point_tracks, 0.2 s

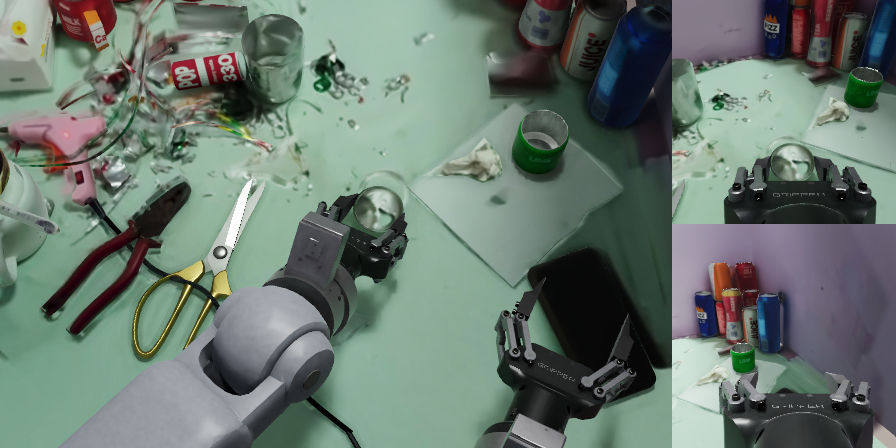R 229 72 955, 43 -63 64, 89 41 -19, 80. L 45 -17 1104, 34 -41 85, 91 38 -18, 53. Camera 1017, 0 -43 -90
0: (544.9, 397.9, 0.878)
1: (533.6, 278.9, 0.965)
2: (634.8, 324.8, 0.946)
10: (340.4, 256.8, 1.002)
11: (409.4, 220.9, 1.097)
12: (347.3, 195.2, 1.111)

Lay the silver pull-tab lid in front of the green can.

0: (544.9, 397.8, 0.878)
1: (533.8, 278.8, 0.965)
2: (634.8, 324.6, 0.946)
10: (338.6, 251.6, 0.989)
11: (405.3, 210.7, 1.083)
12: (351.1, 188.4, 1.094)
